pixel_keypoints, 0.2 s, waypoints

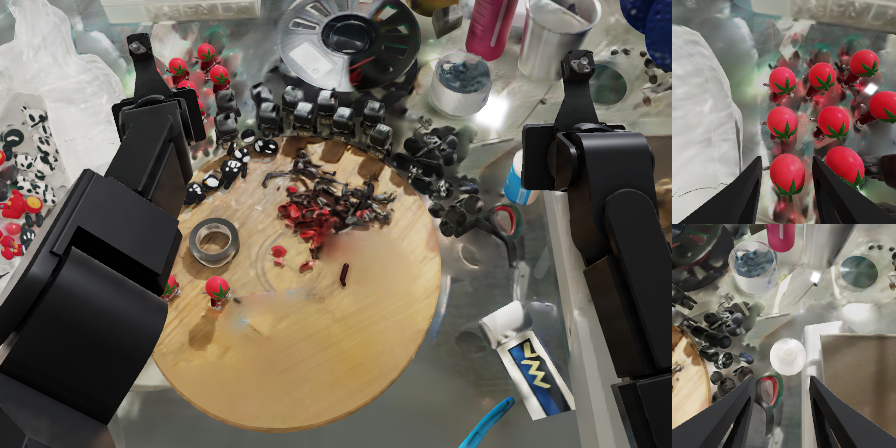R 240 -82 834, -3 -17 99, 100 -2 2, 41. L -232 -146 977, -20 -25 95, 96 -23 14, 38. Camera 820, 0 -50 -86

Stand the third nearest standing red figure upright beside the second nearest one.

R748405500681393500738391500 L324354500334334497319340503
